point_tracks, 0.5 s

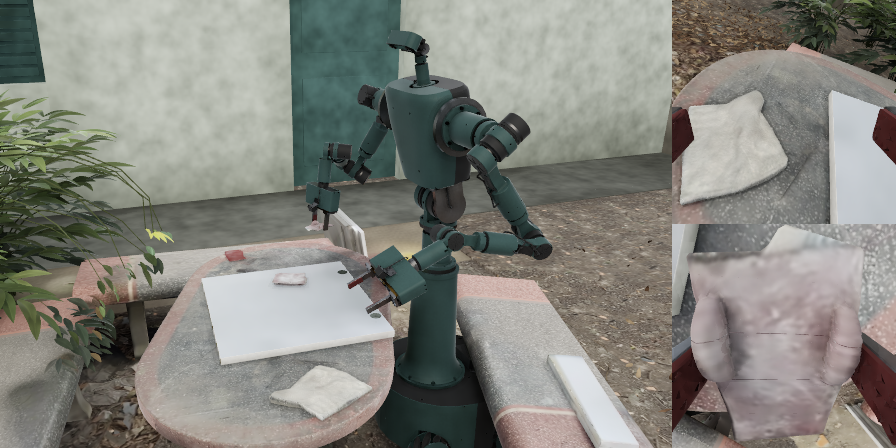R -59 1 2249, -9 96 28, -63 -27 73, 59. L 63 178 1510, -86 48 -17, -45 -55 71, 86. Camera 902, 0 -94 -34
0: (322.7, 192.7, 2.215)
1: (326.6, 227.3, 2.220)
2: (313.6, 221.4, 2.278)
10: (402.4, 271.9, 1.531)
11: (351.5, 282.8, 1.547)
12: (372.1, 309.9, 1.473)

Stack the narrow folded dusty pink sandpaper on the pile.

0: (320.2, 184.0, 2.181)
1: (323.5, 219.0, 2.187)
2: (311.2, 213.8, 2.240)
10: (402.3, 271.9, 1.531)
11: (351.5, 282.8, 1.547)
12: (372.1, 309.9, 1.473)
